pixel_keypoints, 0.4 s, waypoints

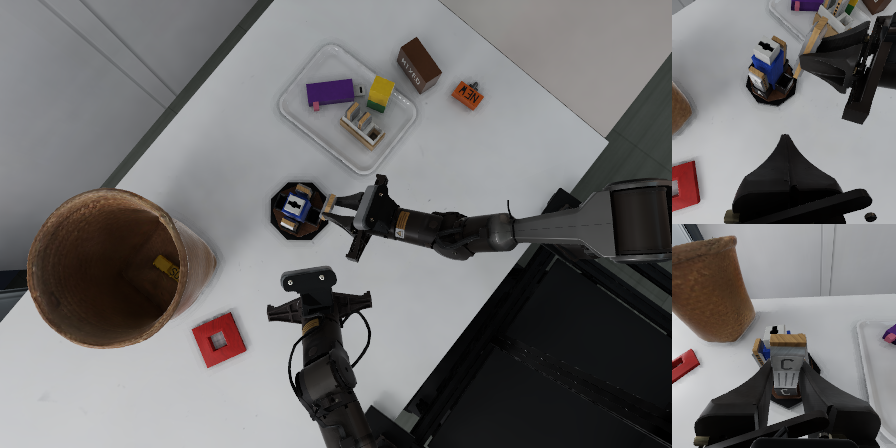R -5 -27 803, -88 -21 43, 35 -89 28, 26. L -30 99 753, -8 -46 89, 99 -13 2, 0. Camera 938, 0 -7 -100

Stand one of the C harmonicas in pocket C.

R547500512487486519491472510 L485653500488584500477586500
